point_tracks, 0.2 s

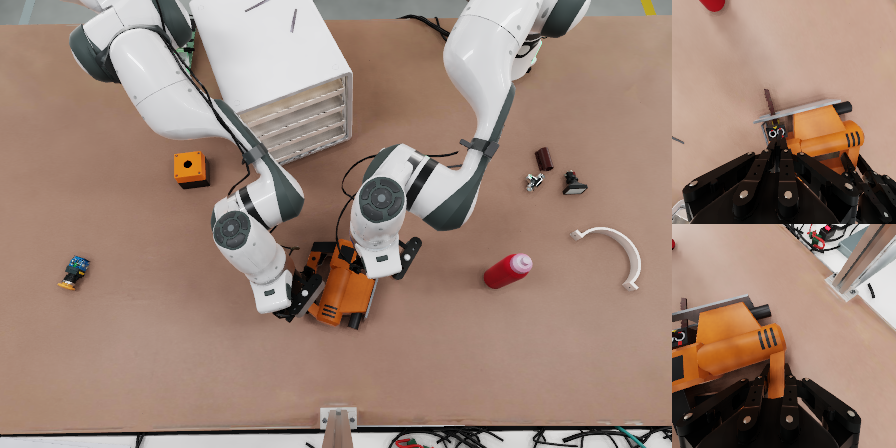R -69 192 957, 32 52 79, -58 77 -27, 25. L 71 75 932, 1 33 94, -53 80 -27, 10. Camera 1010, -1 -34 -94
0: (286.2, 284.0, 0.861)
1: (312.7, 296.5, 0.963)
2: (301.5, 311.9, 0.950)
10: (370.5, 241.2, 0.818)
11: (363.4, 261.4, 0.927)
12: (370.0, 250.8, 0.936)

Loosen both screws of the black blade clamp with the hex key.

0: (286.2, 284.1, 0.861)
1: (309.6, 300.7, 0.959)
2: (304.7, 307.6, 0.954)
10: (370.7, 241.4, 0.821)
11: (364.4, 260.6, 0.931)
12: (369.6, 252.3, 0.938)
